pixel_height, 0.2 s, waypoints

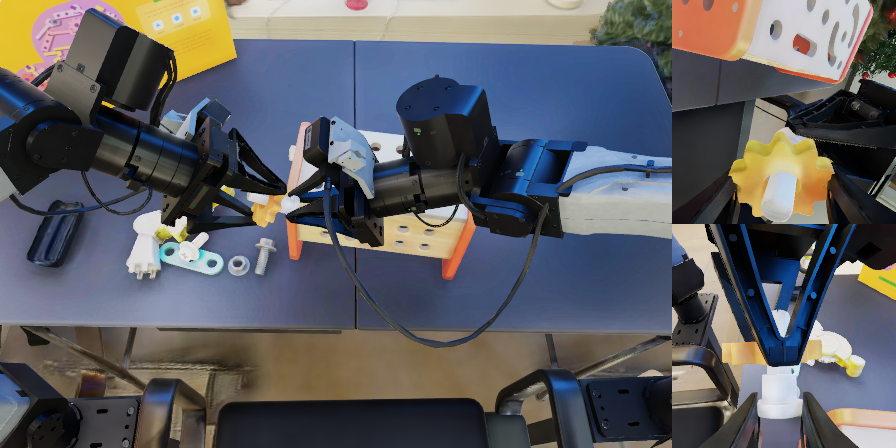R -35 457 271, -92 40 3, 3 -1 100, 25. L -76 440 268, 77 63 0, 61 -75 26, 51. Camera 670, 1 88 48, 100 -1 0

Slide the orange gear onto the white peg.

R300209213500500500475 L268199230503501502495
